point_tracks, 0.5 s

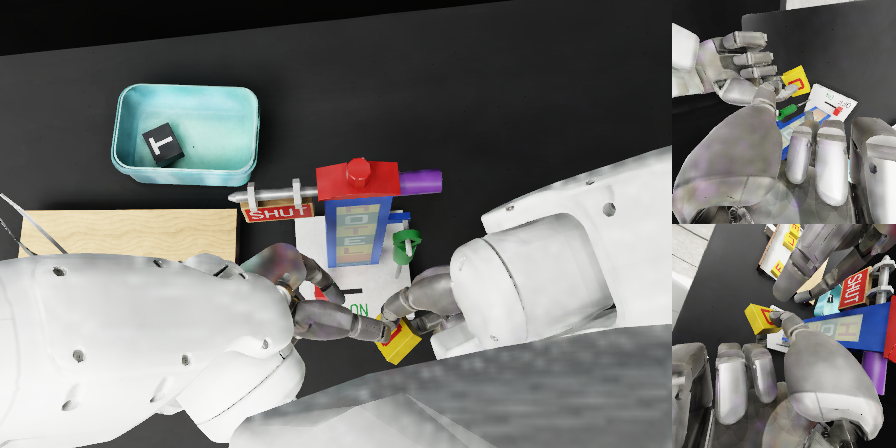R 56 97 711, -78 34 53, -63 -40 -67, 13, tips -41 -85 194, -41 -105 195, -24 -79 96, -4 -83 91, 16 -88 80. L 16 87 673, 64 42 64, -55 -33 77, 60, tips -51 60 200, -50 131 200, -25 76 99, -5 79 94, 14 82 84. Camera 871, 0 -31 -95
0: (509.0, 289.2, 0.648)
1: (405.1, 332.1, 0.722)
2: (384.8, 321.3, 0.700)
3: (-0.041, -0.085, 0.194)
4: (-0.041, -0.105, 0.195)
5: (-0.024, -0.079, 0.096)
6: (-0.004, -0.083, 0.091)
7: (0.016, -0.088, 0.080)
10: (258.3, 270.1, 0.597)
11: (329.4, 303.4, 0.704)
12: (379.8, 341.4, 0.642)
13: (-0.051, 0.060, 0.200)
14: (-0.050, 0.131, 0.200)
15: (-0.025, 0.076, 0.099)
16: (-0.005, 0.079, 0.094)
17: (0.014, 0.082, 0.084)

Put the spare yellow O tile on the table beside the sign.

0: (518.3, 291.3, 0.673)
1: (408.2, 333.4, 0.735)
2: (395.0, 330.5, 0.711)
10: (258.0, 270.4, 0.597)
11: (328.4, 303.4, 0.705)
12: (380.3, 342.5, 0.642)
13: (-0.051, 0.061, 0.200)
14: (-0.050, 0.130, 0.200)
